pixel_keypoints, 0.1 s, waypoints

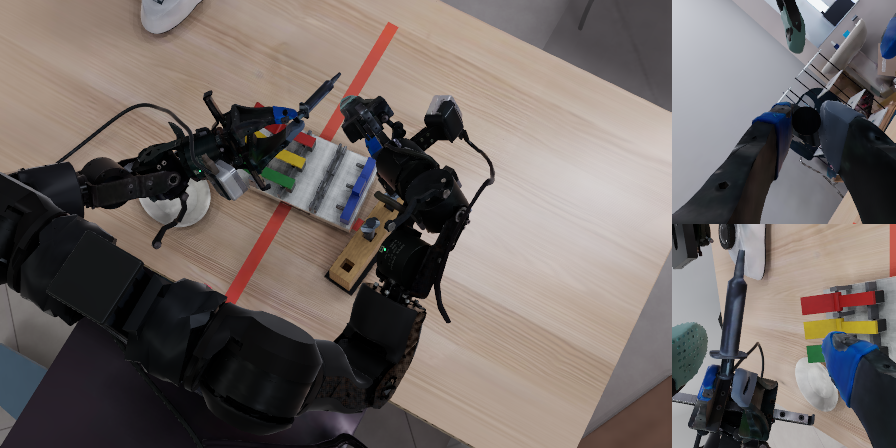R 30 -132 1205, -43 -54 72, 45 57 69, 62. L -53 -134 1212, 91 -33 -25, 41 69 60, 13. Camera 1370, 0 -26 -96

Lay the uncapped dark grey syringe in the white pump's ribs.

R521361533459269526483328525 L377384519456336509448319515
